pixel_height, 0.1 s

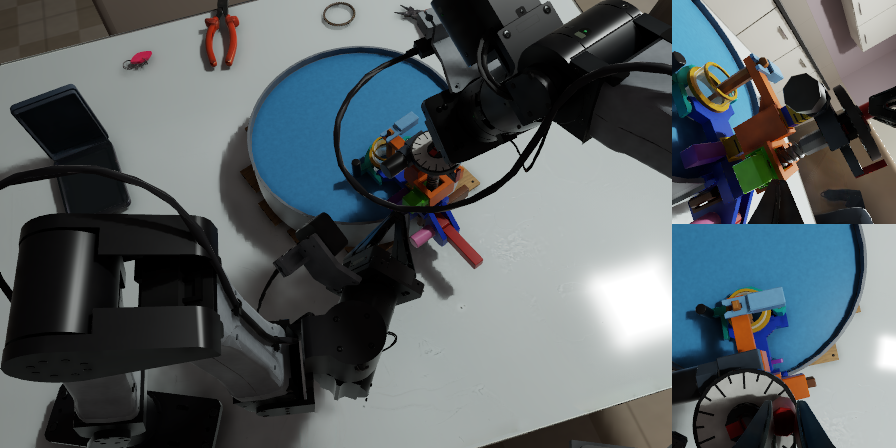R 88 525 390, -21 87 46, 90 -1 43, 12. L 23 599 317, 32 5 95, 52 -84 -13, 0. Camera 737, -6 88 47, 100 7 0

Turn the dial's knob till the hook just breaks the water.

R457138211499498499498 L394223137500500500500
